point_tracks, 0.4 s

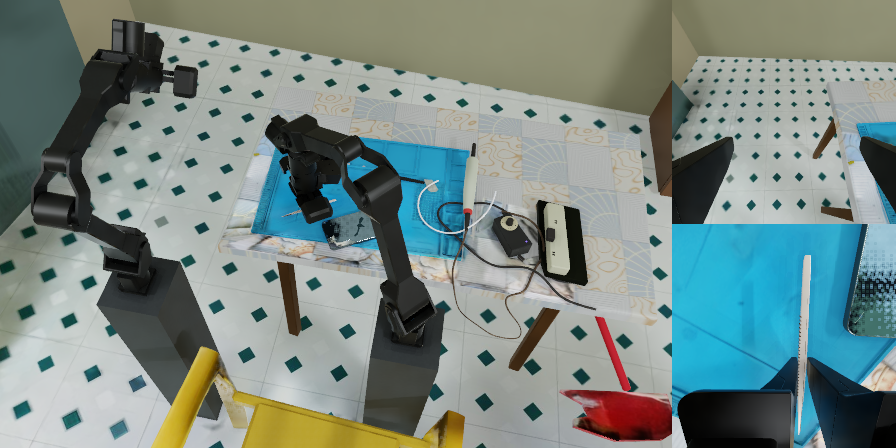R -67 -42 1378, 3 58 81, 38 75 -55, 5. L -363 -317 1273, 16 -25 95, 98 18 -12, 86. Camera 1148, 0 -57 -82
0: (303.3, 172.6, 1.280)
1: (305.2, 202.2, 1.385)
2: (309.0, 210.2, 1.371)
10: (140.5, 77.6, 1.159)
11: (190.5, 80.4, 1.267)
12: (144.1, 73.1, 1.280)

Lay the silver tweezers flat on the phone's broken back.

0: (313.4, 174.4, 1.273)
1: (314.5, 204.9, 1.376)
2: (317.5, 211.2, 1.365)
10: (140.5, 77.5, 1.159)
11: (190.5, 80.3, 1.267)
12: (144.0, 73.1, 1.279)
